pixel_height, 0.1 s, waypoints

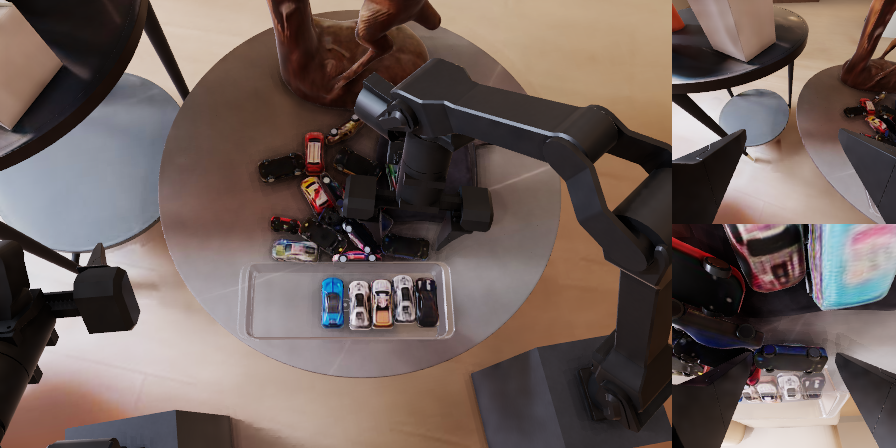R 100 723 242, -5 92 -40, 99 0 -11, 76. L -281 529 159, -7 56 83, 100 0 8, 85. Camera 748, 0 94 35, 100 0 0

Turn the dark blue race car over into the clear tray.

R409242022499500499446 L053258219500500500501
